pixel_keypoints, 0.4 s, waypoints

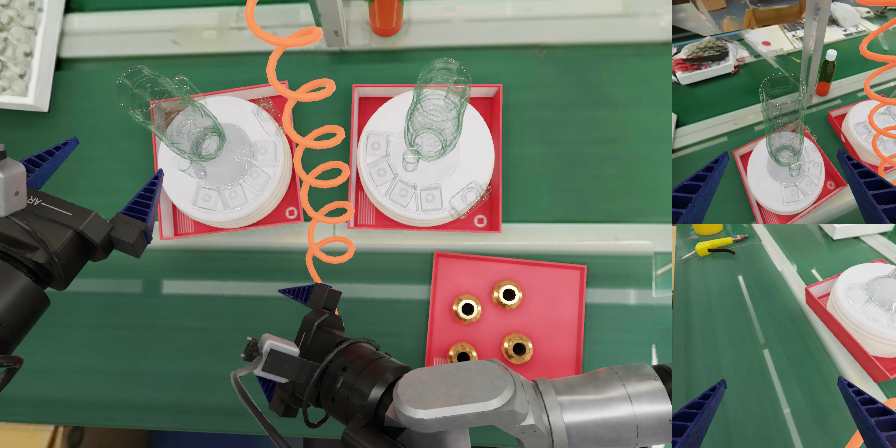R -90 144 719, -71 -21 68, 35 -93 7, 103. L -235 -68 556, 36 -76 55, 93 34 -13, 102. Camera 852, -10 -12 -99

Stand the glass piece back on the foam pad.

R496713499418726500450597499 L197553493327449496223392499
